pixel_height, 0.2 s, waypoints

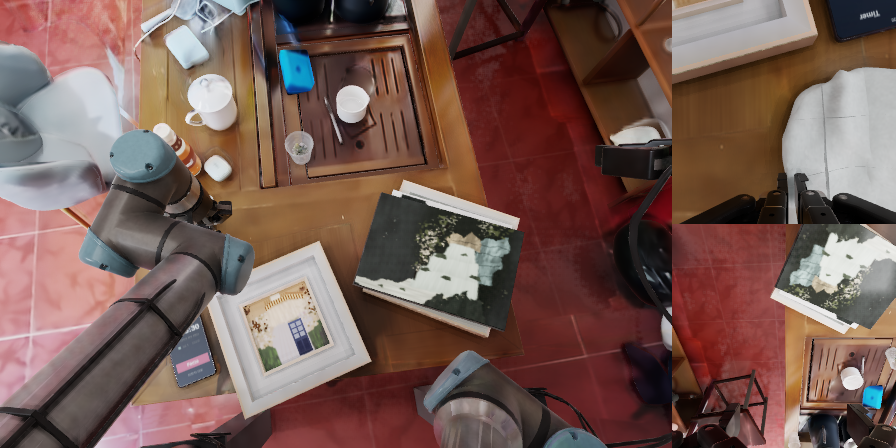R 341 412 218, -4 86 51, -99 2 -11, 88. L -261 798 253, 0 100 0, -99 0 -13, 9. Camera 851, 0 95 30, 100 0 0

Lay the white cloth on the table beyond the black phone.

L211225050500500500492
